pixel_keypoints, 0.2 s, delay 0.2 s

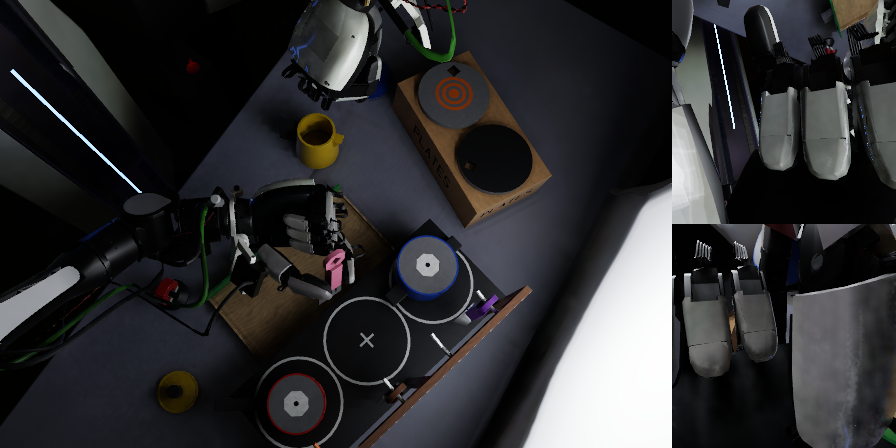R 1 72 656, 52 85 11, -79 52 -31, 15, tips 45 91 67, 47 51 72, 22 74 7, 36 73 -8, 46 74 -26. L 22 -200 716, -21 -22 95, -60 80 5, 35, tips 47 -99 66, 47 -37 70, 24 -71 8, 36 -69 -6, 50 -67 -21. Camera 833, 0 -28 -96

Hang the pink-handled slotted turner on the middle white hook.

R488480461541603485527617494t500500500i500500500 L547247509512285511538225506t500500500i500500500
